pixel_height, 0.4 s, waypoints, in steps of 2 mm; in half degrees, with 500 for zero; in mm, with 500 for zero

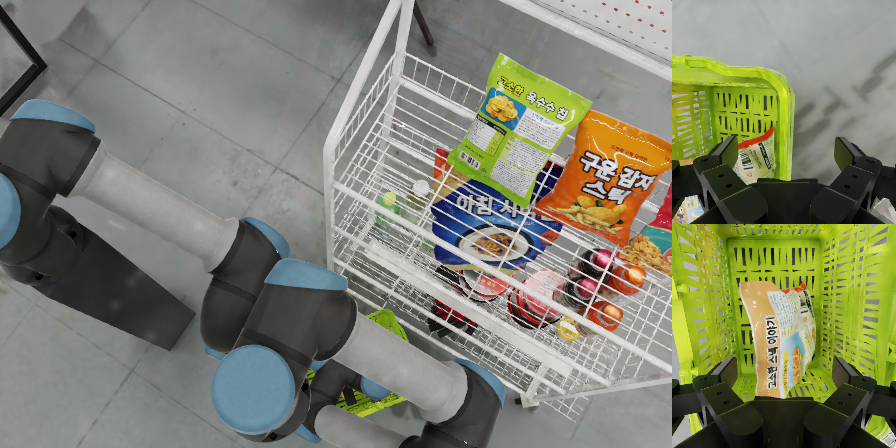R 78 1761 133, -6 99 15, -32 -16 93, 85. L -106 1788 225, 9 97 -23, -36 25 90, 85. Camera 1988, 0 95 30, 100 0 0

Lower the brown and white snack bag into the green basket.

R366374122500500499501 L299340106494500498501
